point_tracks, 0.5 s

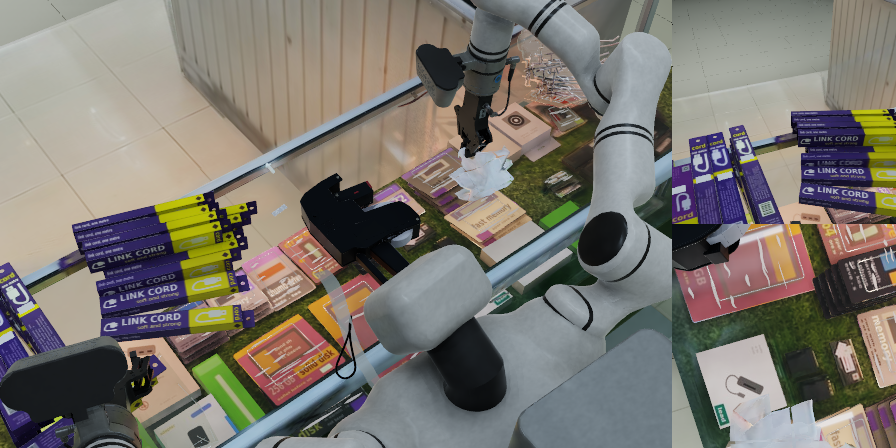R 216 -123 1391, -1 63 77, -35 -73 59, 10. L -246 156 901, -28 -21 94, 94 -25 22, 62. Camera 1015, 0 -65 -76
0: (478.8, 93.5, 1.298)
1: (472.3, 155.0, 1.382)
2: (464.4, 142.7, 1.400)
10: (106.3, 419.8, 0.789)
11: (141.9, 360.7, 0.910)
12: (64.0, 383.0, 0.892)

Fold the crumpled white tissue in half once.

0: (478.7, 93.4, 1.298)
1: (474.0, 157.5, 1.379)
2: (462.5, 140.2, 1.403)
